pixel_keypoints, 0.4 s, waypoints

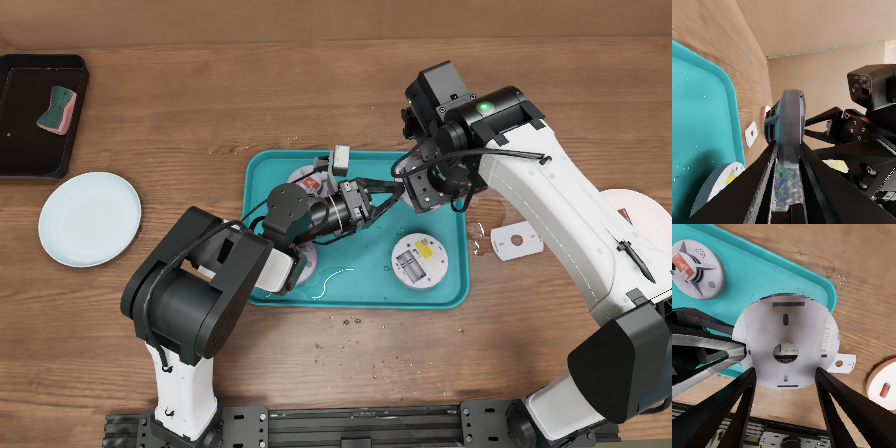R 148 -50 702, 1 22 98, 94 -34 7, 60. L 95 -51 727, 94 -33 11, 4 -21 -98, 22. Camera 809, -1 -33 -94

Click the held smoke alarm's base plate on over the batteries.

R619415493587460496611448492 L490490502561451520559457490
